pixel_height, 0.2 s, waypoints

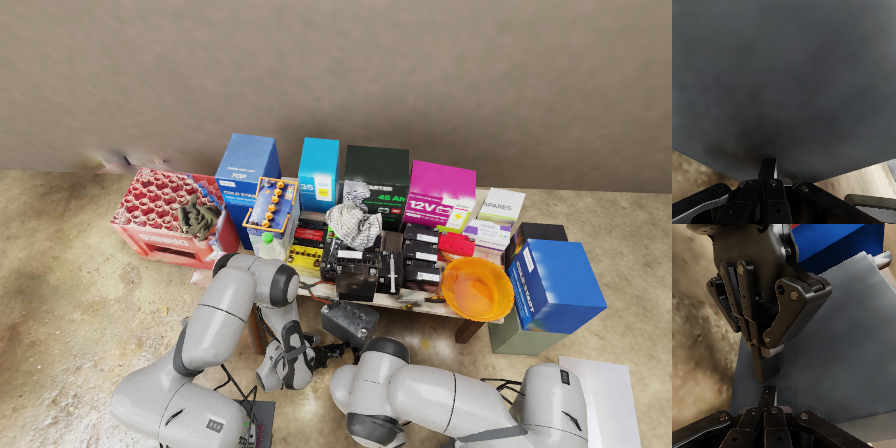R 58 1427 389, -32 29 90, 34 -85 39, 0. L 26 1430 412, 80 40 45, 56 -76 -33, 0. Camera 1490, -1 83 55, 100 1 0

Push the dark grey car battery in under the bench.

R361345069503505500499 L350337077503497496500
